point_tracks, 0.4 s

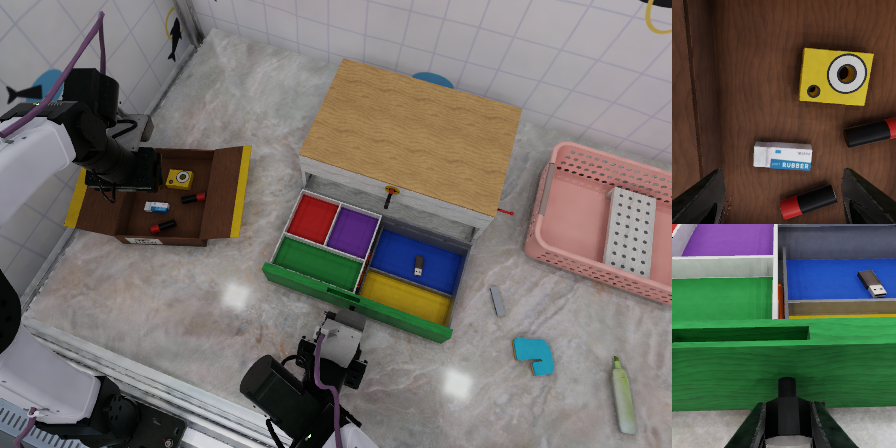R 18 157 695, 33 -60 73, 93 33 -15, 20. L -339 -74 758, -1 18 98, 100 3 0, 55. Camera 753, 0 -38 -92
0: (321.0, 386.1, 0.607)
1: (335.6, 316.5, 0.698)
2: (358.9, 325.6, 0.692)
10: (108.9, 159.6, 0.640)
11: (164.9, 182.6, 0.758)
12: (122.6, 181.5, 0.758)

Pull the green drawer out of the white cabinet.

0: (319.9, 399.0, 0.598)
1: (336.8, 329.3, 0.691)
2: (353.5, 335.6, 0.687)
10: (108.7, 159.6, 0.640)
11: (165.0, 182.7, 0.758)
12: (122.2, 181.6, 0.758)
